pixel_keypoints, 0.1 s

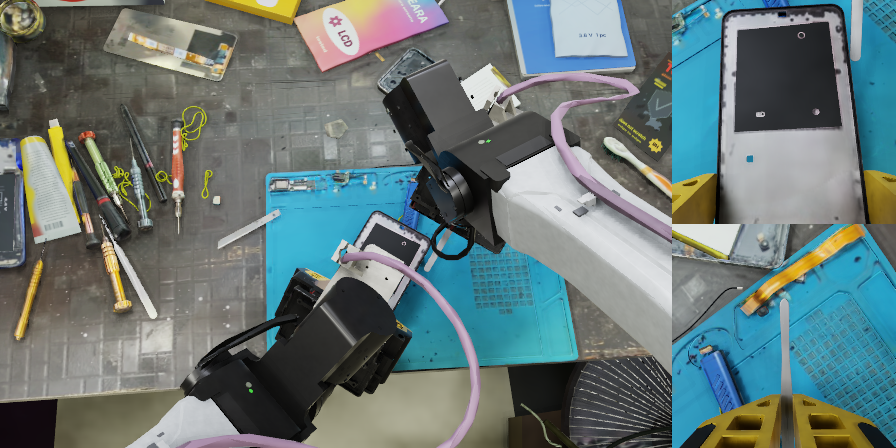R 138 -23 668, 19 2 98, 85 50 -17, 6. L 20 87 657, 33 -26 91, 85 50 -17, 73. Camera 699, 0 -33 -94

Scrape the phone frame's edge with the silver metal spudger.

R625447501617453499634467500 L478702500540643505498605495
